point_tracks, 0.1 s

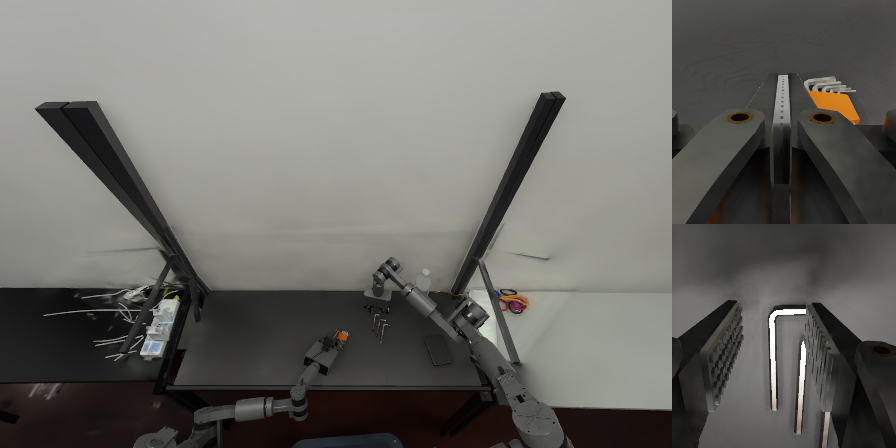R 169 368 1267, 8 58 81, 96 16 -21, 33. L 1 450 1217, 37 -21 91, 90 32 -29, 0. Camera 1213, -3 -70 -72
0: (377.1, 300.5, 1.170)
1: (369.9, 309.8, 1.272)
2: (382.4, 312.6, 1.261)
10: (324.5, 352.8, 1.108)
11: (338.6, 336.1, 1.214)
12: (334.1, 334.0, 1.220)

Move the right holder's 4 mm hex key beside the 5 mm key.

0: (366.1, 307.2, 1.149)
1: (359.6, 315.8, 1.252)
2: (372.2, 318.9, 1.241)
10: (324.5, 353.0, 1.109)
11: (338.2, 337.0, 1.216)
12: (333.8, 334.9, 1.222)
